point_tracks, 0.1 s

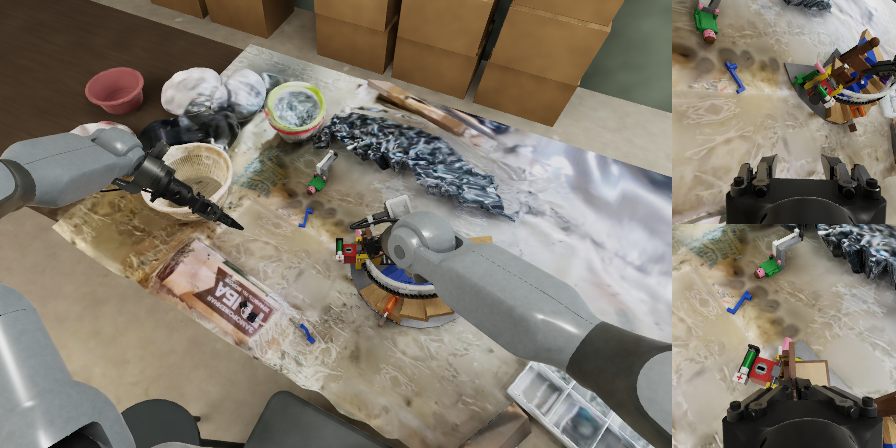R 85 42 906, -17 5 98, 94 -30 17, 6. L -228 3 920, 75 48 45, 43 17 -89, 51. Camera 949, 0 -53 -85
0: (389.4, 242.1, 0.788)
1: (368.4, 244.1, 0.904)
2: (378.9, 240.5, 0.909)
10: (189.2, 198.6, 0.865)
11: (240.3, 227.9, 0.888)
12: (233.8, 222.6, 0.951)

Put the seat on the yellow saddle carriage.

0: (380.2, 243.2, 0.787)
1: (366.8, 242.7, 0.906)
2: (375.4, 241.3, 0.908)
10: (189.2, 198.6, 0.865)
11: (240.3, 228.0, 0.888)
12: (233.8, 222.6, 0.952)
